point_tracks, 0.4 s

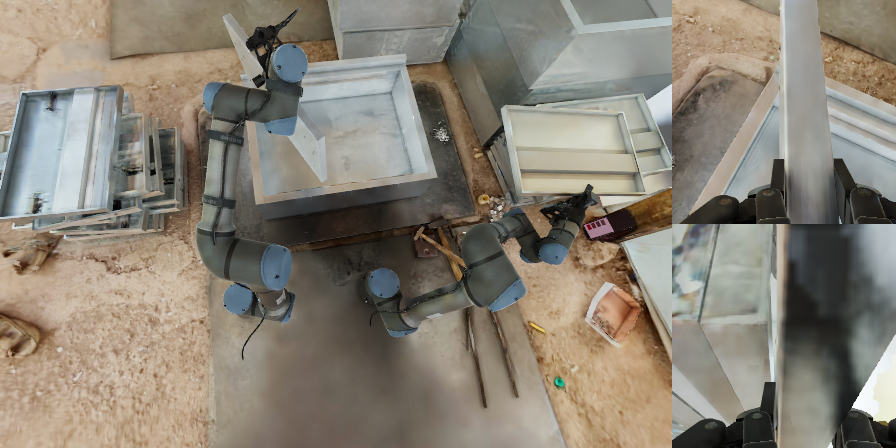R 922 -127 1094, 58 -78 24, 12 -22 -97, 30. L -203 -464 910, -35 -37 86, 82 -57 8, 30. Camera 1374, 5 -31 -95
0: (572.7, 214.6, 1.064)
1: (578.9, 191.8, 1.118)
2: (591.5, 187.4, 1.069)
10: (276.9, 70.3, 0.806)
11: (276.9, 69.1, 0.912)
12: (263.4, 77.6, 0.907)

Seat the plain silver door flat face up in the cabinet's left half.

0: (573.7, 214.2, 1.060)
1: (583.3, 190.2, 1.100)
2: (588.4, 188.3, 1.081)
10: (279.2, 70.9, 0.813)
11: (275.0, 72.1, 0.917)
12: (269.6, 75.5, 0.915)
